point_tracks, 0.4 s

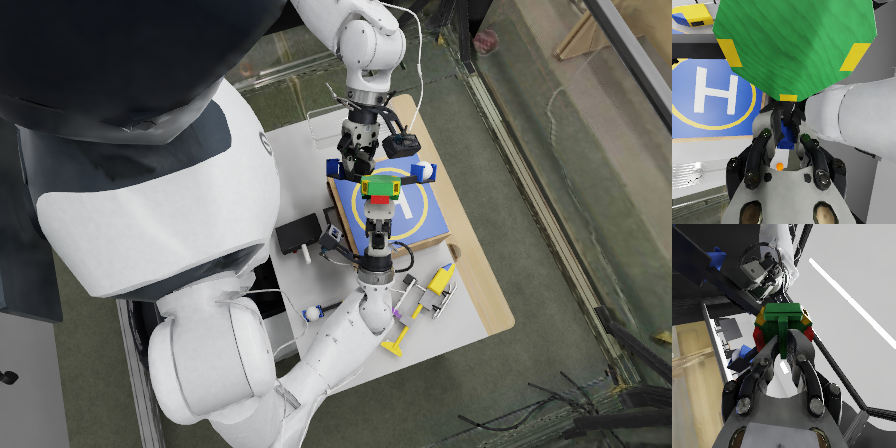R 86 -51 740, -1 -95 -32, -13 32 -94, 10. L 38 -106 788, -11 86 49, -78 23 -58, 9. Camera 1072, 0 -27 -96
0: (377.7, 254.2, 0.779)
1: (379.5, 196.5, 0.754)
2: (379.3, 200.4, 0.726)
10: (362.5, 116.6, 0.729)
11: (348.7, 174.8, 0.780)
12: (359.2, 172.7, 0.797)

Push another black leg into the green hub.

0: (377.7, 254.3, 0.779)
1: (379.5, 197.2, 0.750)
2: (379.3, 199.7, 0.731)
10: (365.5, 116.5, 0.723)
11: (353.3, 174.9, 0.776)
12: (360.4, 173.4, 0.788)
